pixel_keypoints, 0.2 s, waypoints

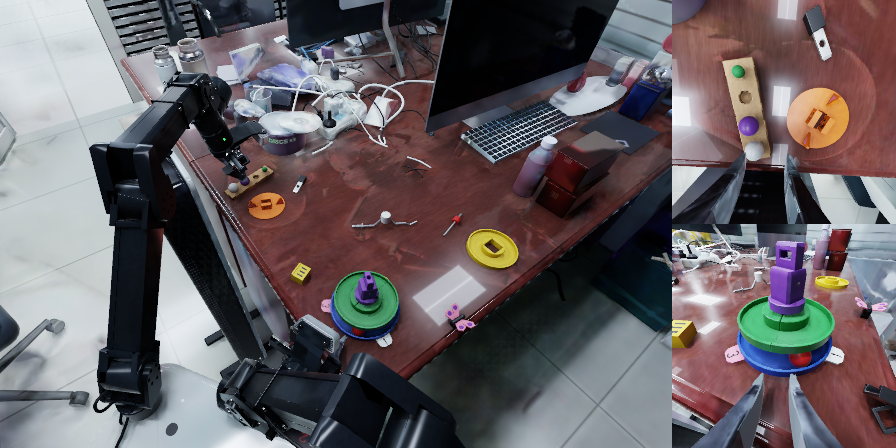R -2 209 652, 55 -41 73, 82 43 -38, 23. L -237 -125 871, 17 53 83, 57 63 -52, 37. Camera 654, 0 -66 -75

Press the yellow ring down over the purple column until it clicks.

R458728403491638418514662412 L378368523408428524392410523
